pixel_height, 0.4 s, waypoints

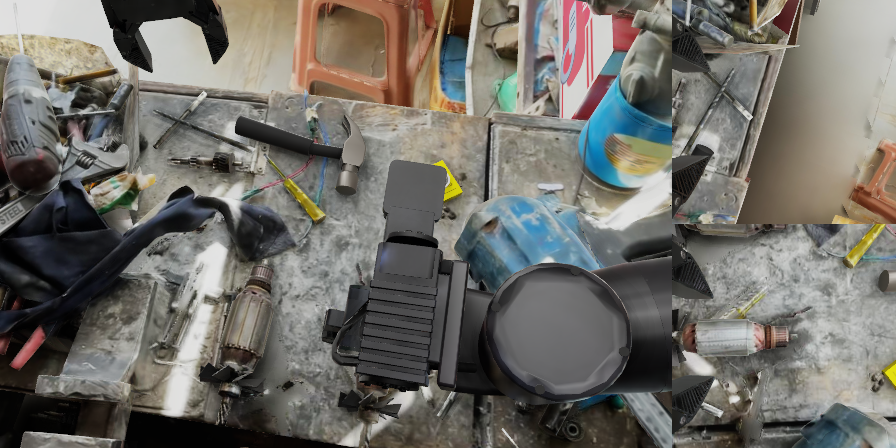R 48 618 110, 2 100 8, 98 0 -18, 69. L -192 597 458, -2 100 7, 99 1 16, 74. Camera 725, 0 93 37, 100 0 0

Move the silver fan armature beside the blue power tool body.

R383335129501500500501 L182059128500500500501
